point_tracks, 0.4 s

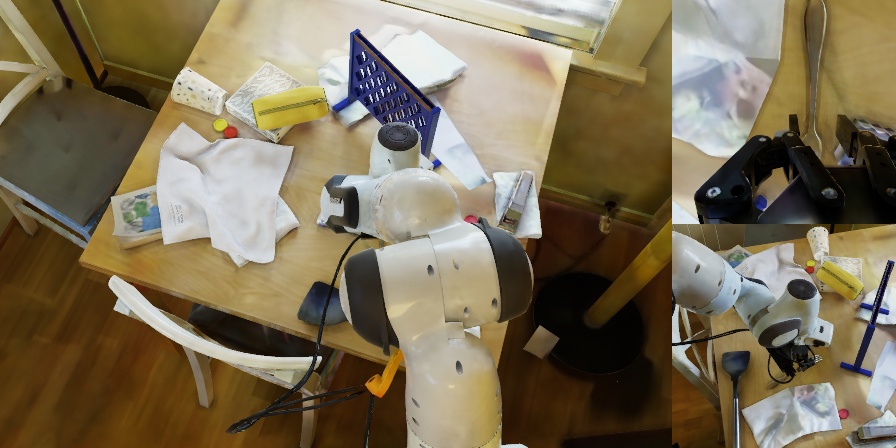R 104 11 1459, 0 46 89, -100 2 -1, 36. Camera 1367, 0 -45 -89
0: (389.1, 201.3, 1.353)
1: (398.7, 228.8, 1.460)
2: (372.1, 229.5, 1.459)

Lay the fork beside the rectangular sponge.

0: (386.9, 210.0, 1.379)
1: (396.5, 236.2, 1.487)
2: (370.2, 237.3, 1.486)
